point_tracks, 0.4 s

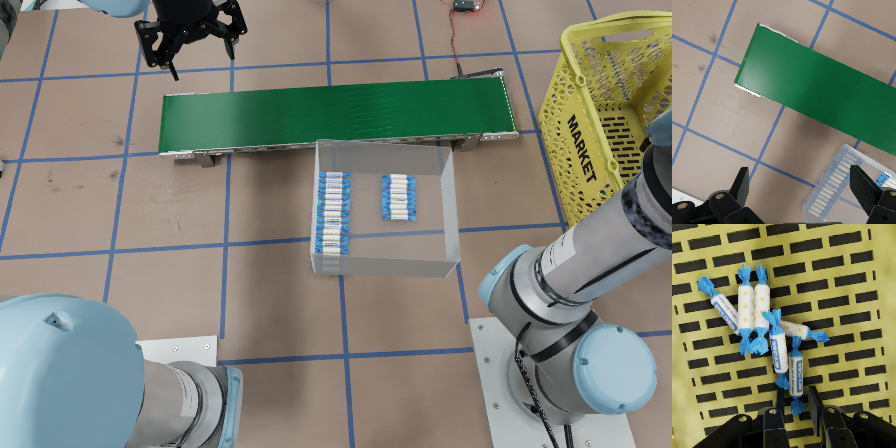R 620 -23 962, 1 39 92, 100 8 -4, 25. L -206 -245 708, -4 41 91, 88 -42 23, 89. Camera 897, -1 -39 -92
0: (665.5, 186.7, 0.851)
1: (617.1, 212.2, 0.962)
2: (639.0, 213.9, 0.961)
10: (183.5, 1.8, 0.599)
11: (236.3, 55.5, 0.721)
12: (170.7, 79.6, 0.696)

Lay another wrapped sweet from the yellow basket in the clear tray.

0: (665.3, 186.8, 0.851)
1: (623.1, 212.8, 0.962)
2: (632.7, 213.5, 0.961)
10: (183.5, 1.8, 0.599)
11: (236.3, 55.5, 0.721)
12: (170.6, 79.6, 0.696)
